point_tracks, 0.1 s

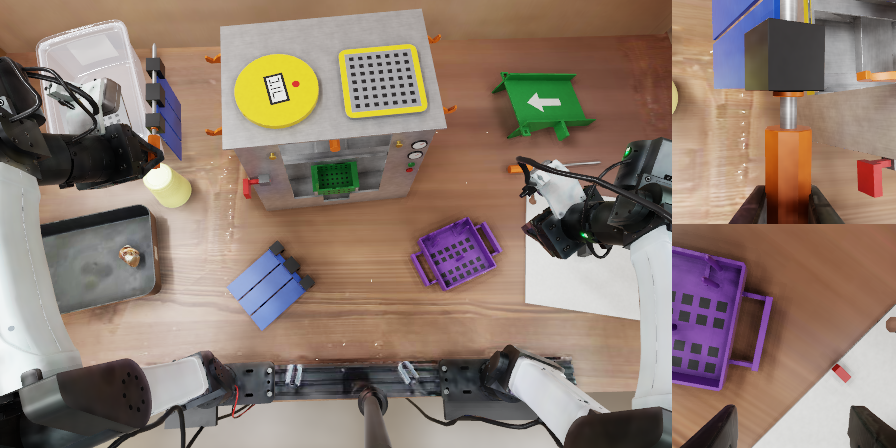R 340 -4 649, -13 -2 99, 80 -59 9, 44. L -270 -98 569, 33 -18 93, 92 -16 -36, 16. Camera 783, -1 -30 -96
0: (596.7, 222.6, 0.530)
1: (525.1, 232.7, 0.646)
2: (553.8, 210.2, 0.651)
10: (73.0, 158.8, 0.457)
11: (160.4, 154.0, 0.562)
12: (142.2, 159.5, 0.575)

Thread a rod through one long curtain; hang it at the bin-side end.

0: (614.8, 216.6, 0.530)
1: (542.4, 228.5, 0.648)
2: (574.9, 210.8, 0.652)
10: (106.7, 143.3, 0.474)
11: (184.2, 142.0, 0.579)
12: (174.4, 145.5, 0.587)
